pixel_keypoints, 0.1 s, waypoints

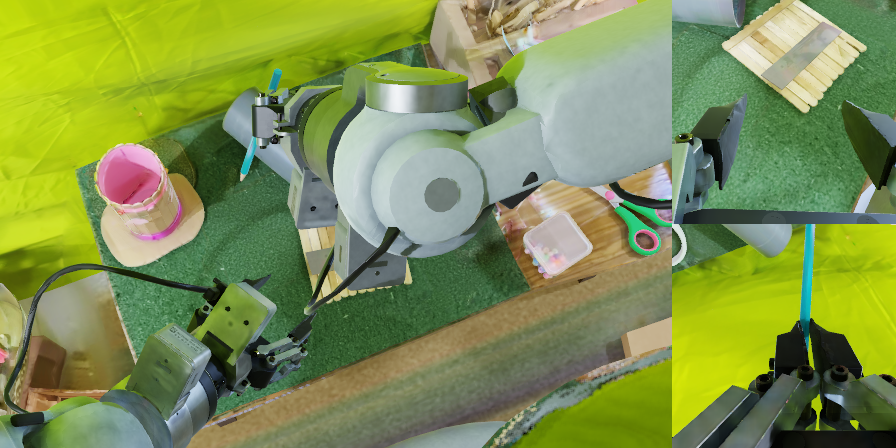R -55 -109 780, -35 -27 90, -94 11 -33, 6. L -49 76 897, 45 -35 82, 80 57 -19, 59. Camera 943, 0 -31 -95

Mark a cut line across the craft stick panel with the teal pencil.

R420337472396296474374300477 L389692497486646497422573498
